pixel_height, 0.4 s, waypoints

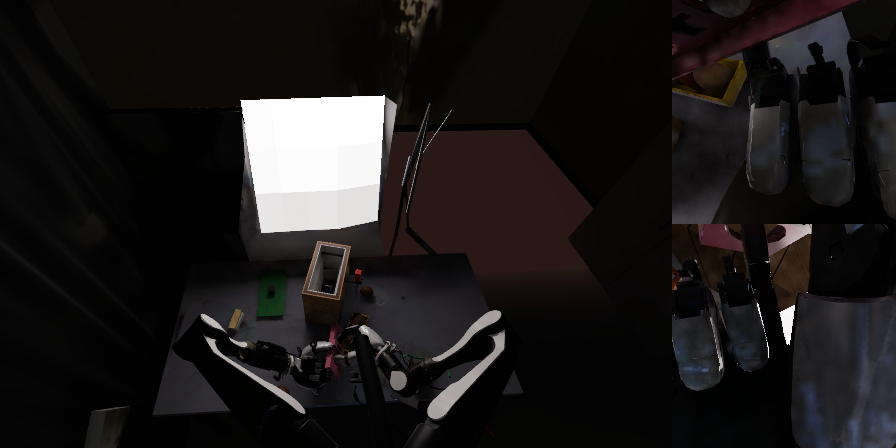R 23 1025 383, -96 27 5, -12 -25 -96, 54, tips 16 109 75, 17 31 81, 19 75 9, 38 72 0, 53 70 -9. L 7 1020 359, 80 -29 52, 48 83 -29, 62, tips 26 -118 71, 27 -30 75, 21 -77 4, 37 -74 -6, 52 -73 -17. Camera 1165, 1 74 67, 100 -1 0

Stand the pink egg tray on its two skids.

R338349140499500501457t501494499i501505499 L335355145500500500456
